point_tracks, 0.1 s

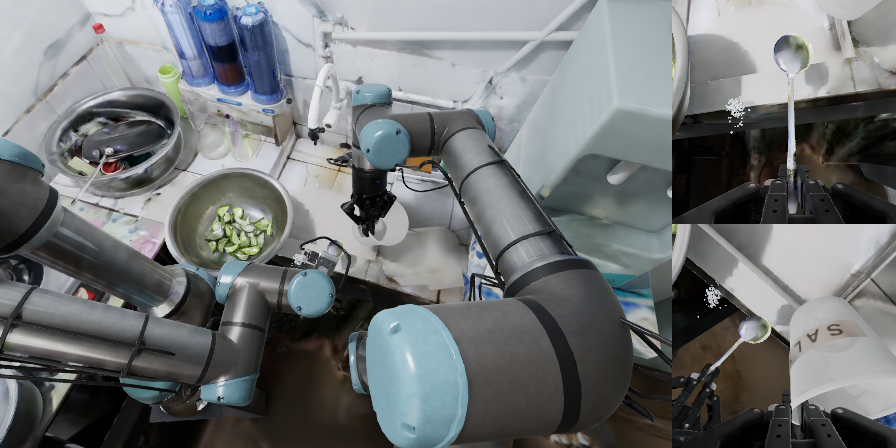R 76 13 837, 4 81 58, 91 -26 31, 10. L -53 173 870, -5 21 98, 91 40 -4, 12. Camera 930, 1 -51 -86
0: (369.4, 184.9, 0.767)
1: (362.8, 231.5, 0.832)
2: (374.0, 228.1, 0.841)
10: (313.5, 294.3, 0.753)
11: (320.2, 297.8, 0.870)
12: (308.1, 292.3, 0.871)

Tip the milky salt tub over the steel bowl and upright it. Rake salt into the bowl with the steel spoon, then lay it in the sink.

0: (353.8, 170.8, 0.743)
1: (333.2, 211.5, 0.820)
2: (341.4, 212.4, 0.826)
10: (295.5, 288.8, 0.724)
11: (300.5, 294.1, 0.840)
12: (292.3, 291.7, 0.839)
